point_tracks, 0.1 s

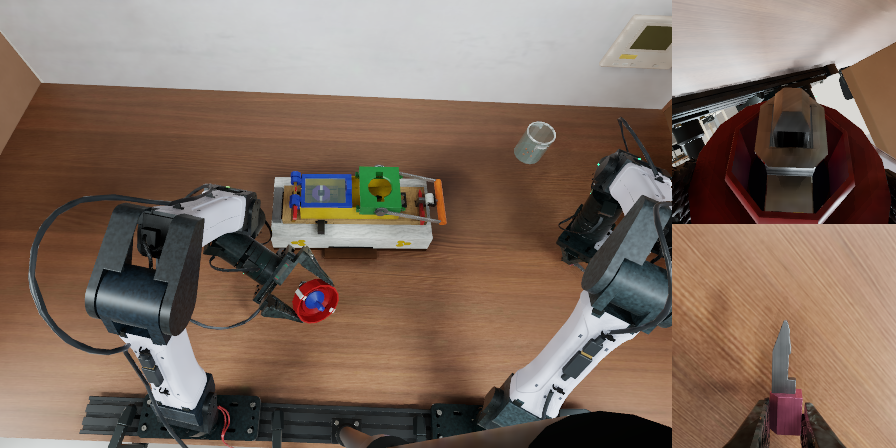R 475 66 874, 8 60 80, -69 61 -39, 14. L -42 130 756, 80 58 18, 60 -80 -9, 79. Camera 836, 2 -45 -89
0: (595.0, 220.6, 0.778)
1: (575.1, 251.2, 0.880)
2: (567.1, 261.8, 0.867)
10: (255.3, 259.8, 0.735)
11: (329.1, 276.2, 0.752)
12: (295.5, 320.5, 0.760)

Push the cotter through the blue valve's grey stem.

0: (602.5, 212.8, 0.759)
1: (580.5, 243.5, 0.862)
2: (575.3, 250.2, 0.856)
10: (255.4, 259.7, 0.735)
11: (322.1, 285.4, 0.753)
12: (302.6, 311.2, 0.758)
